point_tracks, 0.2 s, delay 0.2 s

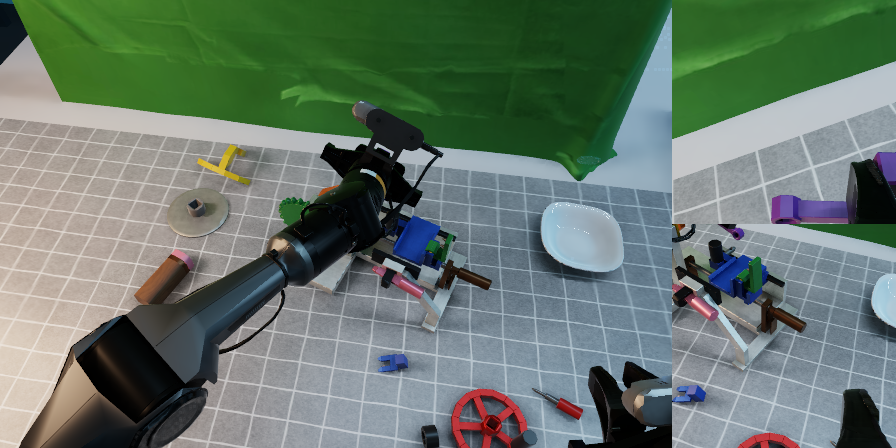R 247 138 420, -2 -40 92, 99 -12 -3, 21. L 64 -94 713, 23 -37 90, 88 47 -3, 15. Camera 661, 0 -58 -82
0: (724.5, 511.9, 0.310)
1: (596.0, 384.2, 0.420)
2: (642.8, 379.1, 0.419)
10: (365.5, 185.0, 0.605)
11: (390.0, 166.2, 0.713)
12: (368.9, 155.0, 0.714)

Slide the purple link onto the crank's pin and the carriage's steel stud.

0: (724.6, 511.9, 0.310)
1: (596.2, 384.2, 0.420)
2: (642.9, 379.0, 0.419)
10: (377.5, 195.1, 0.598)
11: (398.7, 170.4, 0.704)
12: (387.3, 163.0, 0.704)
